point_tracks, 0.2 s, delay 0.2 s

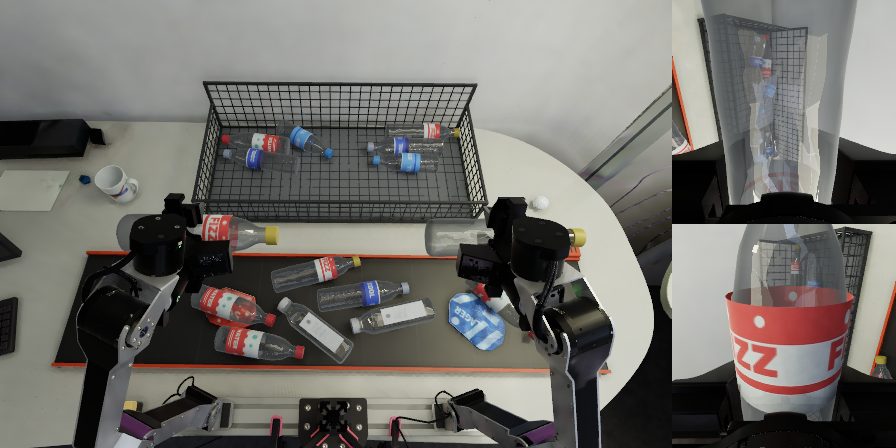R 249 -2 640, 0 -51 86, 0 86 51, 49. L -224 -7 641, 1 -51 86, 2 -86 -51, 49. Camera 1048, 1 -45 -90
0: (515.1, 266.3, 0.536)
1: (490.2, 204.6, 0.622)
2: (482.0, 240.3, 0.657)
10: (174.4, 262.6, 0.537)
11: (197.9, 201.4, 0.623)
12: (204.5, 237.3, 0.658)

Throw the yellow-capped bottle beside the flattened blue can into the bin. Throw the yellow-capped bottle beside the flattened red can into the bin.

0: (510.2, 225.3, 0.550)
1: (485.7, 170.5, 0.640)
2: (477.1, 217.7, 0.677)
10: (180.3, 221.9, 0.550)
11: (202.4, 167.5, 0.640)
12: (209.3, 215.0, 0.677)
